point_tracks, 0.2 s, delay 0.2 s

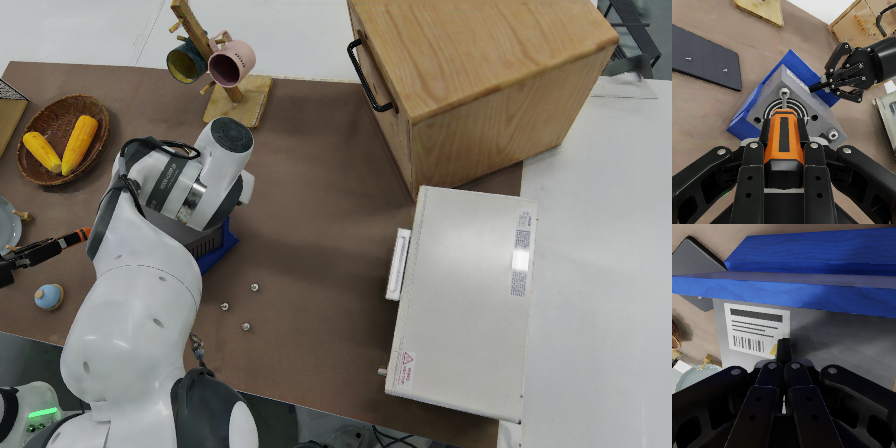R -327 -31 955, -49 32 81, 51 86 -4, 0. L -528 29 870, 71 -40 58, 65 4 -76, 25. Camera 924, -18 -35 -92
0: (199.3, 188.8, 0.857)
1: (184.5, 205.9, 0.955)
2: (189.0, 213.8, 0.954)
10: (2.4, 266.2, 0.800)
11: (73.8, 239.4, 0.852)
12: (69.6, 238.0, 0.887)

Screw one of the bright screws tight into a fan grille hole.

0: (198.1, 192.8, 0.863)
1: (183.8, 209.8, 0.961)
2: (188.3, 217.5, 0.960)
10: (4.5, 265.9, 0.800)
11: (75.3, 240.7, 0.865)
12: (71.5, 236.1, 0.876)
